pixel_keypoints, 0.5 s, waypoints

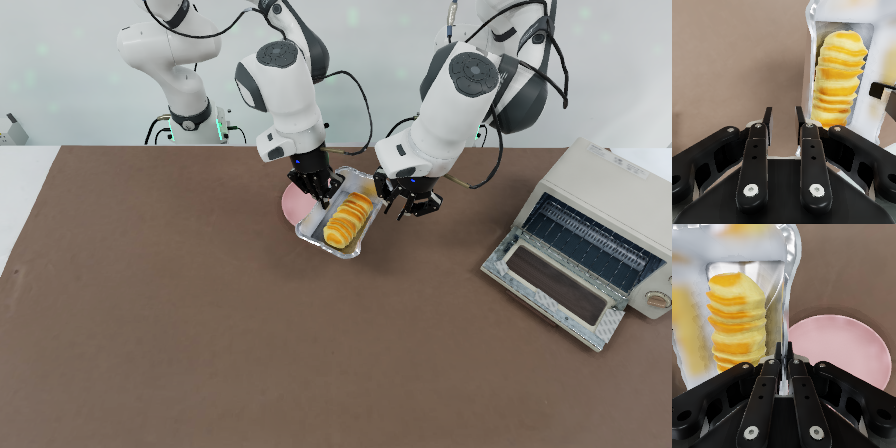R -27 -47 936, 20 68 71, -87 -21 45, 6. L 117 -27 852, -19 50 85, -88 -47 8, 26. Camera 872, 4 -59 -81

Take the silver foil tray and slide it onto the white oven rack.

R485412502501476504494473501 L572432510540474508562493508
